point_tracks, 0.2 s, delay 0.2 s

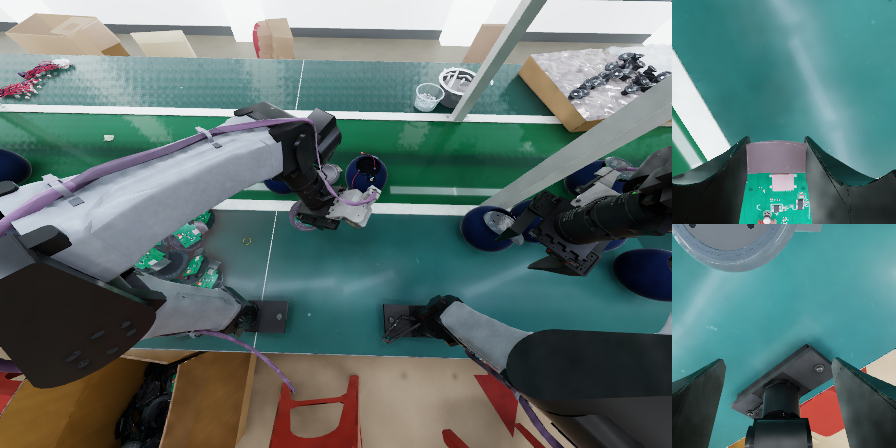R 386 54 398, 14 26 96, 69 67 -28, 76. L -25 -8 464, 42 53 73, -43 83 -36, 38. Camera 1145, 0 -39 -92
0: (581.0, 239.5, 0.283)
1: (497.3, 234.2, 0.411)
2: (540.6, 266.3, 0.384)
10: (298.2, 188.1, 0.376)
11: (320.5, 230.7, 0.454)
12: (331.0, 211.4, 0.474)

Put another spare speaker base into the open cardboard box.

0: (581.1, 239.4, 0.283)
1: (497.1, 234.0, 0.411)
2: (540.9, 266.4, 0.384)
10: (210.1, 179.8, 0.354)
11: (259.2, 207.4, 0.454)
12: (257.9, 200.9, 0.463)
